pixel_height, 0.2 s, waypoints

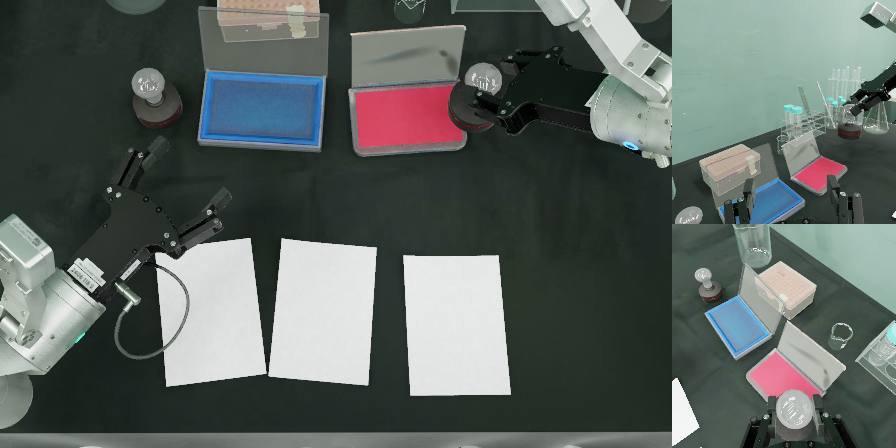R 147 694 364, -60 63 50, 63 -1 77, 34. L -132 702 270, 64 -1 77, 76 -6 -64, 70. Camera 859, 1 95 31, 100 -1 0

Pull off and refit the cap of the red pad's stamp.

R520073125499501499466 L154171157500500500501
